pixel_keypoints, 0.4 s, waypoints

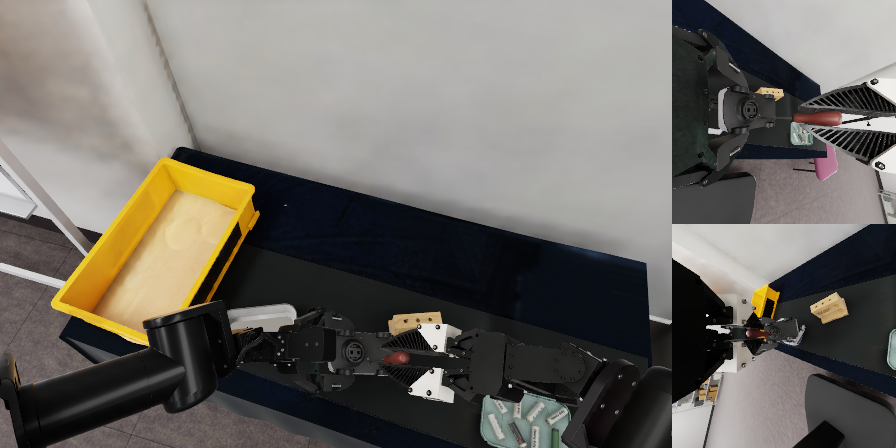R 83 215 770, -65 15 75, -21 91 -36, 21. L 35 237 874, 72 22 66, -1 95 -31, 76. Camera 1058, 0 -53 -84

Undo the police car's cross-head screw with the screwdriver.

R618704479555686476554705486 L469687500519715507519669493
